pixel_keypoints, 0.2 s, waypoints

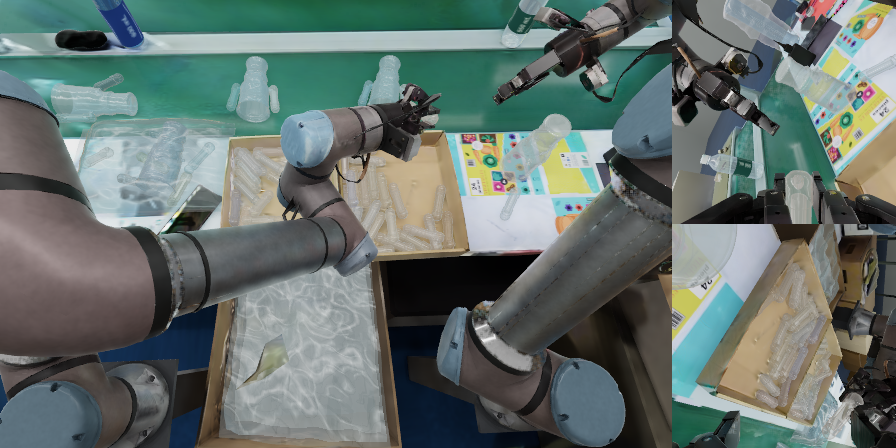R 333 -261 697, -79 48 38, -34 17 -93, 87. L 183 -209 660, 76 -30 58, -17 77 61, 24. Camera 757, 2 -35 -94

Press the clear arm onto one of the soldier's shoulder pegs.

R786292455711324488714349512 L552353500591349490594334511
